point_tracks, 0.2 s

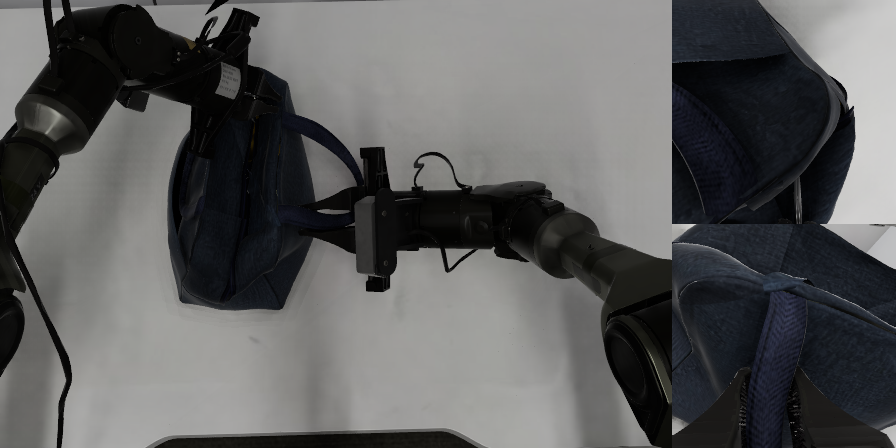R -25 -5 871, -90 0 43, -5 -99 -11, 16. L -75 -129 867, 50 8 86, 33 -94 -10, 2. Camera 940, 0 -37 -93
0: (421.7, 219.4, 0.820)
1: (313.3, 236.5, 0.873)
2: (311.6, 202.1, 0.869)
10: (188.4, 72.3, 0.764)
11: (267.4, 89.4, 0.866)
12: (260.7, 109.6, 0.868)

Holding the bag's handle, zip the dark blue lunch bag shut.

0: (419.2, 221.1, 0.818)
1: (309.5, 235.8, 0.869)
2: (307.9, 206.3, 0.865)
10: (190.5, 68.6, 0.766)
11: (268.2, 83.3, 0.869)
12: (262.7, 102.0, 0.871)
